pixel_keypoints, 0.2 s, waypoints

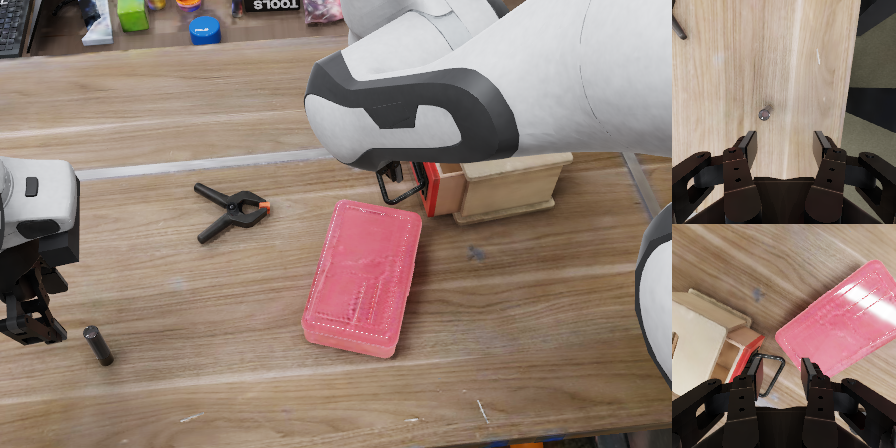R 85 -77 885, 15 49 86, -77 60 -21, 35. L -293 86 775, 9 56 82, 19 80 -57, 50. Camera 883, 0 -58 -82

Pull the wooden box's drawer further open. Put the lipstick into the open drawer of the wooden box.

R537290559572369547531403553 L177531546231664540232576541
